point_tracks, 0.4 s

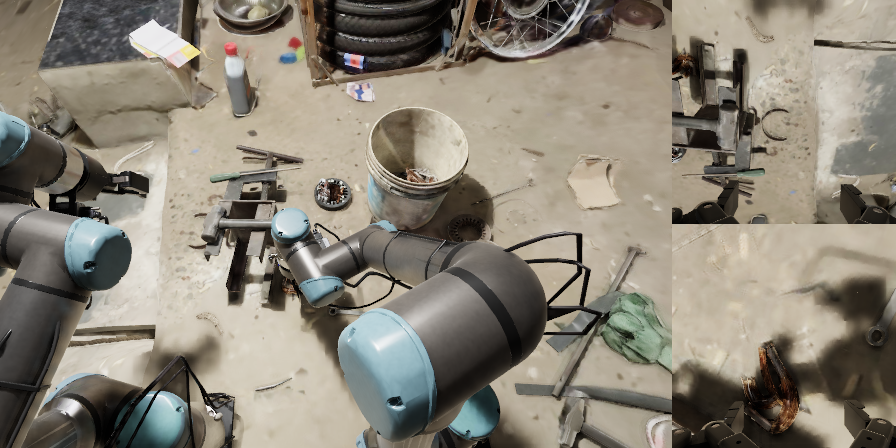R -101 156 1048, -4 50 86, 37 81 -45, 88. L -407 -57 759, -2 13 99, -100 6 -3, 88. Camera 1004, -2 -56 -83
0: (295.0, 264.7, 0.944)
1: (290.5, 266.1, 1.072)
2: (304.1, 302.4, 1.024)
10: (81.4, 178.4, 0.640)
11: (91.0, 195.6, 0.758)
12: (148.9, 192.4, 0.761)

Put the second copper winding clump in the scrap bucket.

0: (292.6, 262.1, 0.951)
1: (289.0, 263.5, 1.080)
2: (301.1, 299.9, 1.031)
